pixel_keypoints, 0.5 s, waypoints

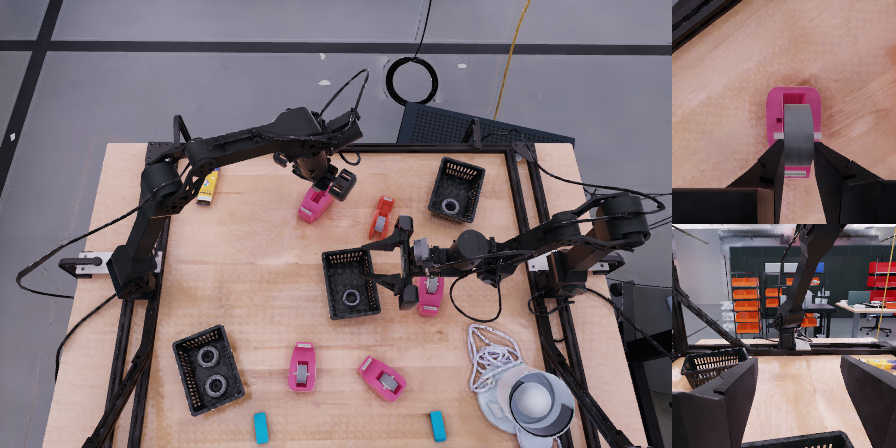R 61 73 920, -100 -2 -6, -1 -92 40, 50. L -41 -97 1073, 7 26 96, 84 51 -20, 18. Camera 1060, 3 -40 -92

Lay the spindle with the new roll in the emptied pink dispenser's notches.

R592558499532582501531531500 L476412517486445517478439514
